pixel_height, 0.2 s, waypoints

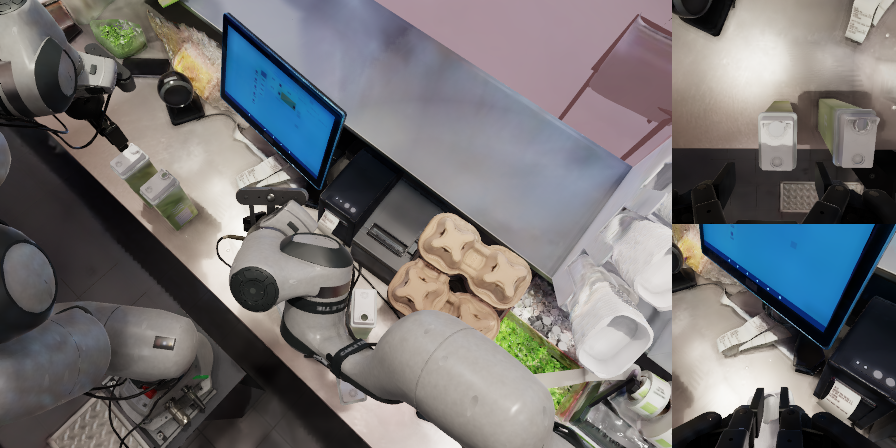R -113 870 384, 0 75 66, 100 2 -2, 17. L -478 829 541, 0 100 0, 74 0 -67, 71. Camera 1106, 0 92 38, 100 0 0

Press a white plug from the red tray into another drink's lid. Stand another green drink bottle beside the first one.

R280210229501498500483 L113138277500500500501
